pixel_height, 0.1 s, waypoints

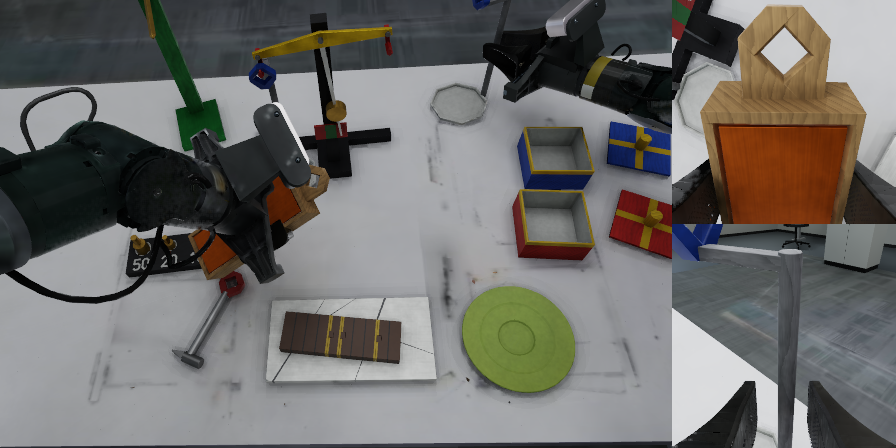R 205 467 573, -69 17 70, 71 0 70, 27. L -104 437 288, 25 87 42, 44 28 -85, 59. Camera 569, -6 85 52, 100 7 0

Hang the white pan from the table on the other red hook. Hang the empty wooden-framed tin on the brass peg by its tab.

R518059104500524501501 L242176148523473476490
